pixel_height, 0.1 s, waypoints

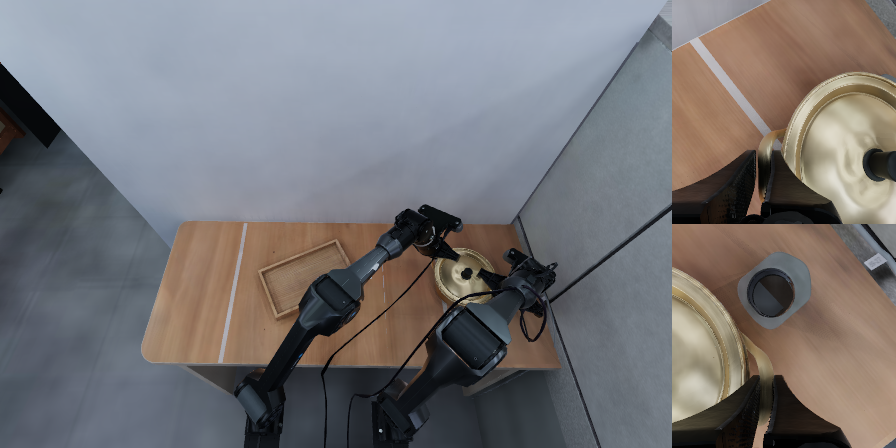R 415 863 353, 13 97 20, 76 4 -65, 10. L 265 857 486, 44 88 18, 73 -23 -64, 13. Camera 955, -1 83 56, 100 1 0

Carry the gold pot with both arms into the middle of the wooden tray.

R501297092501502500490 L436251100500499498487
